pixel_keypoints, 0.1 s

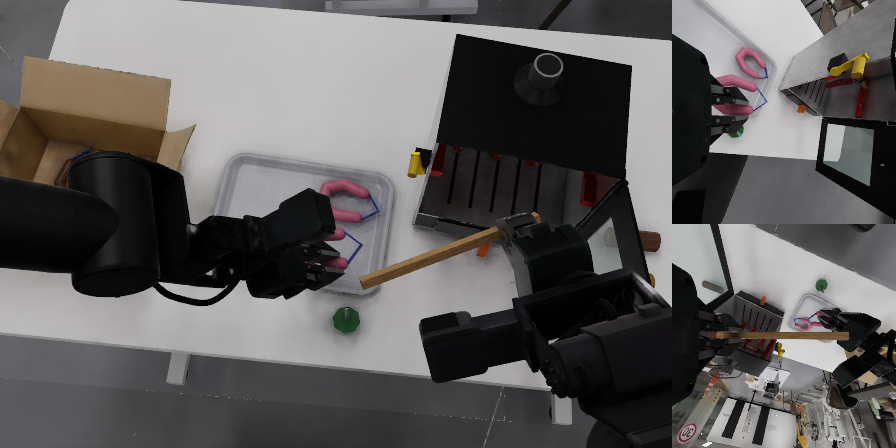R 178 8 644, -9 -41 91, -26 -87 -41, 10. L -11 53 821, 64 14 76, 23 91 -35, 17. Camera 894, 0 -37 -93

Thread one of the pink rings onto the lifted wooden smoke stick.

R726602500678524497676499503 L404578476490596465483563463
